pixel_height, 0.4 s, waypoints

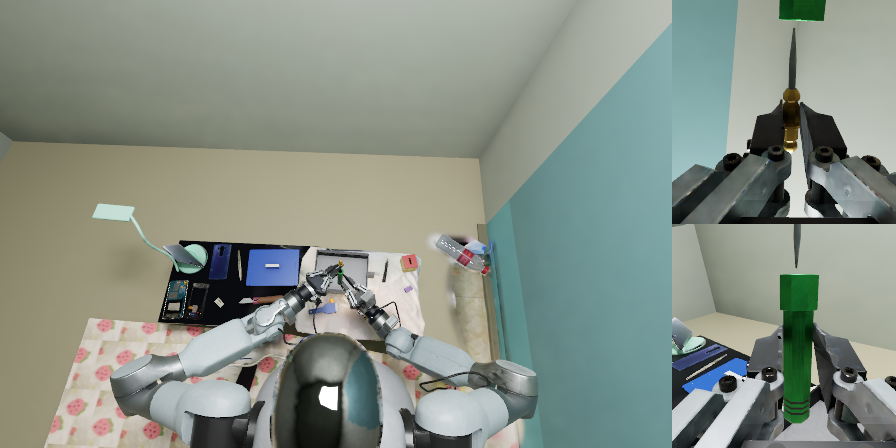R 10 1167 346, -65 -6 75, 74 12 66, 18. L 5 1086 363, 74 13 66, -67 13 73, 10. Camera 1376, -1 90 43, 100 1 0

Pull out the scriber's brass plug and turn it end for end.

R341277208500500500482 L340267274500500500490
